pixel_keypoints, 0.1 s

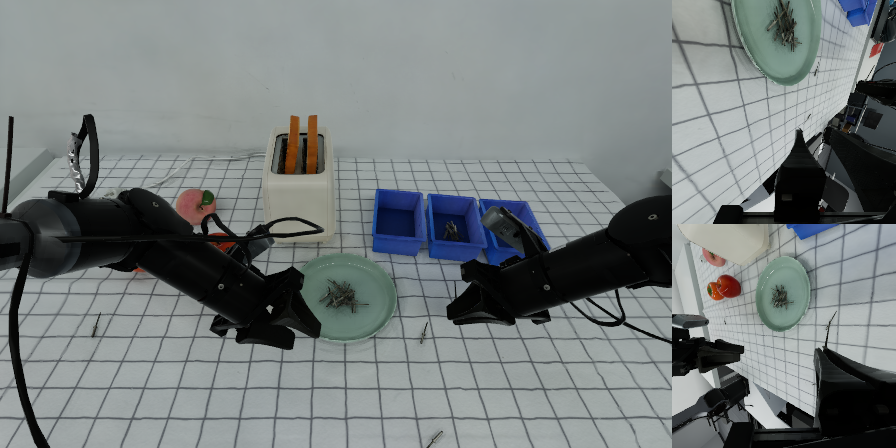R 160 114 469, -60 46 66, 79 46 40, 2. L -46 133 441, 68 60 43, 73 -50 -47, 38. Camera 513, 2 -74 -67

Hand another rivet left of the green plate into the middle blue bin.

R699504612626561621635565612 L324569521415641555378664536
